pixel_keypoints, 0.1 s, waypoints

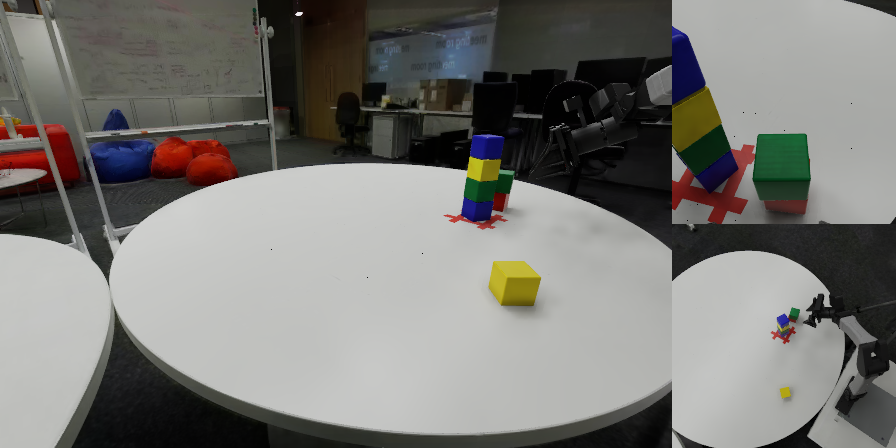R 484 -119 793, -78 25 57, 50 -28 82, 74. Camera 303, -1 -92 -39

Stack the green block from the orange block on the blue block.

R734407537675438538678426539
